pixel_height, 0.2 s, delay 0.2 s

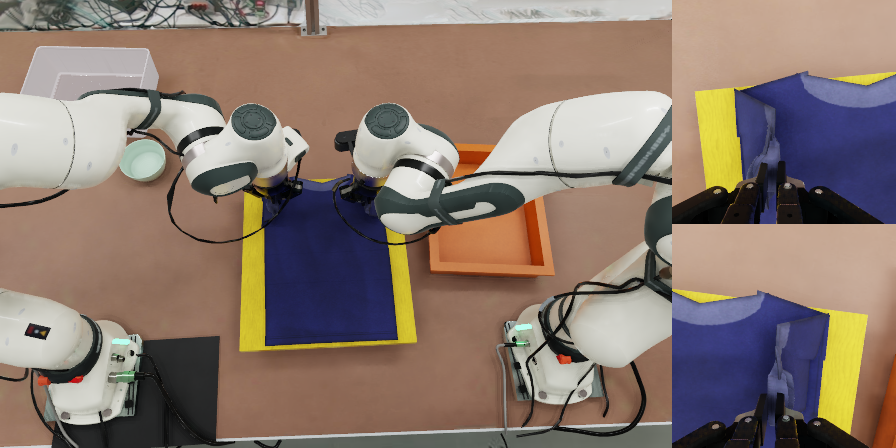R 78 954 466, -2 99 10, 98 0 21, 11. L -129 952 468, 0 99 11, 100 1 -5, 11. Camera 1099, 1 92 39, 100 -1 0

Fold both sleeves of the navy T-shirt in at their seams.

R366200145500500500489 L276198147500500500489
